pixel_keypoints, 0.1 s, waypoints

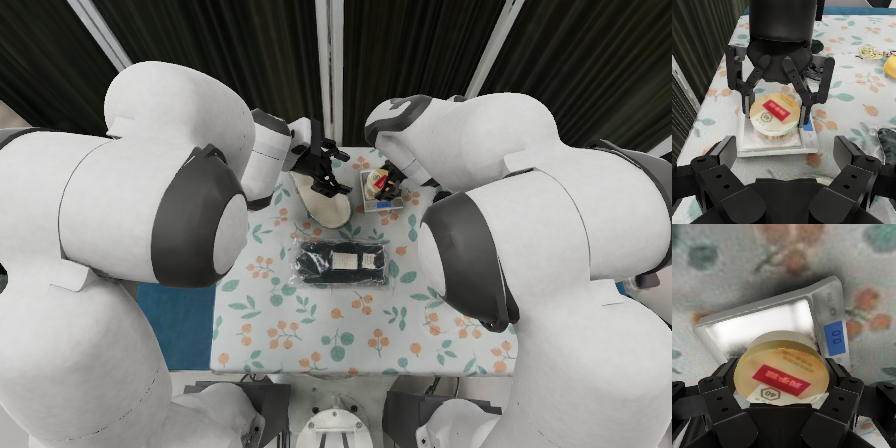R 119 -107 947, -38 32 87, -18 90 -40, 72. L 27 -121 876, 80 22 55, 3 91 -41, 85. Camera 859, 0 -40 -91

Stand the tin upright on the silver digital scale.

R570405504546424495544449512 L475398536518446526516392524
